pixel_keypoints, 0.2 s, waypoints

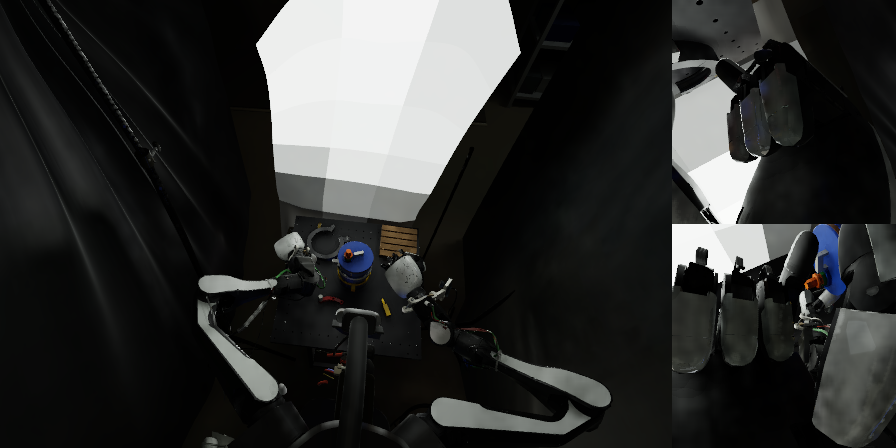R 206 135 1067, -13 16 98, 59 80 -5, 21, tips 38 96 68, 41 49 72, 22 74 4, 36 74 -10, 49 73 -28. L -107 102 1286, 45 7 89, -69 -61 39, 35, tips 24 -101 84, 23 -38 86, 23 -73 23, 40 -70 13, 57 -68 2. Camera 1168, 3 -56 -83

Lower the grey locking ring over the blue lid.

R585567499566558499576579499t500500500i500500500 L452545511467538508476550511
